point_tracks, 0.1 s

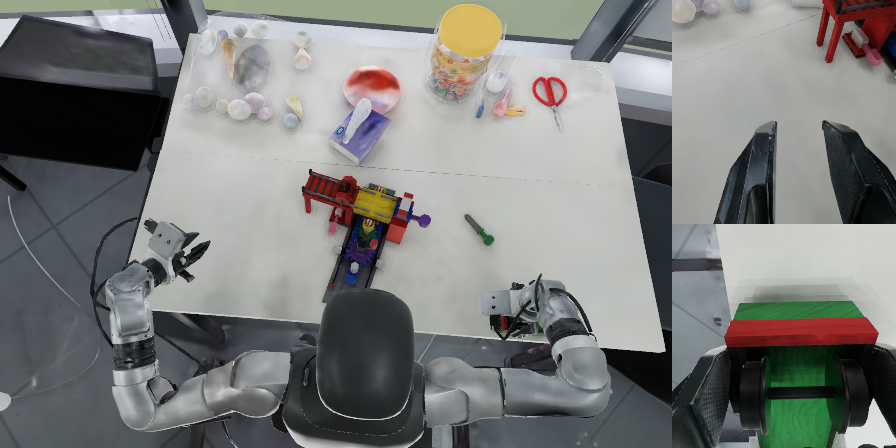R 374 195 965, -1 40 92, 6 -92 40, 70. L -261 32 871, 48 -45 75, 82 53 -20, 25. Camera 993, 2 -39 -92
0: (534.5, 302.2, 0.855)
1: (513.4, 336.9, 0.947)
2: (509.4, 295.1, 0.982)
10: (151.1, 273.9, 0.781)
11: (209.1, 246.7, 0.866)
12: (191.5, 234.1, 0.876)

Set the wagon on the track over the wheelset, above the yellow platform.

0: (540.2, 298.1, 0.828)
1: (516.9, 330.0, 0.924)
2: (513.4, 294.9, 0.953)
10: (151.1, 273.8, 0.781)
11: (209.2, 246.7, 0.866)
12: (191.6, 234.1, 0.876)
